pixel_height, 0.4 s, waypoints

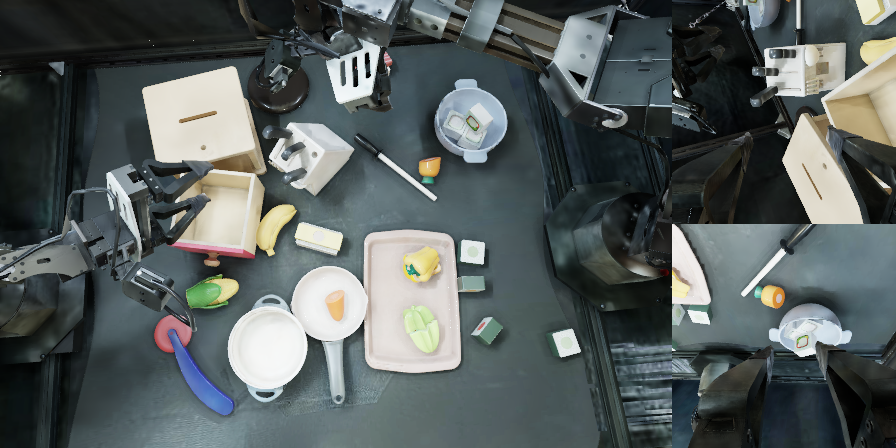R 68 528 316, 40 91 -8, -2 10 100, 32. L -170 533 185, 74 43 52, -30 90 -31, 60. Camera 714, 1 97 24, 100 -1 0

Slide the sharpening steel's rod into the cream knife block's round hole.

R375102129480552514501 L203185181
